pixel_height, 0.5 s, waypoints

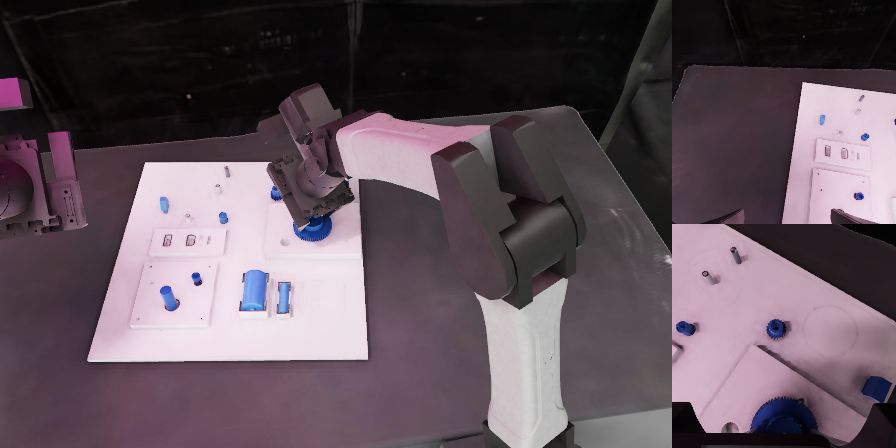R -31 662 551, -29 85 43, 83 0 55, 46. L -330 487 402, -14 67 73, 98 1 19, 74. Camera 706, 1 77 63, 100 -1 0

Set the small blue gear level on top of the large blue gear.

R304191092499499499500 L046220219500500500499
